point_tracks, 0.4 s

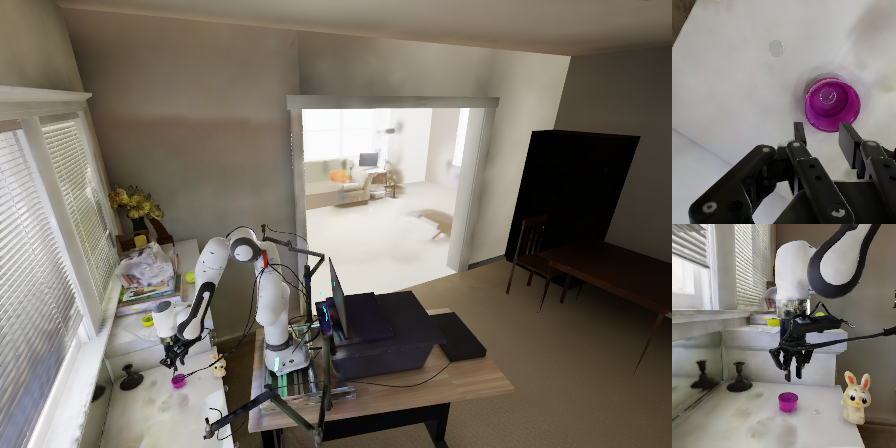R -717 646 1423, -3 90 44, -45 38 -81, 34. Camera 1011, 0 -93 -37
0: (173.6, 346.5, 1.370)
1: (183.8, 361.2, 1.445)
2: (173.7, 370.0, 1.401)

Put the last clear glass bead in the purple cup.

0: (181.1, 342.8, 1.377)
1: (192.2, 356.3, 1.456)
2: (186.0, 366.3, 1.409)
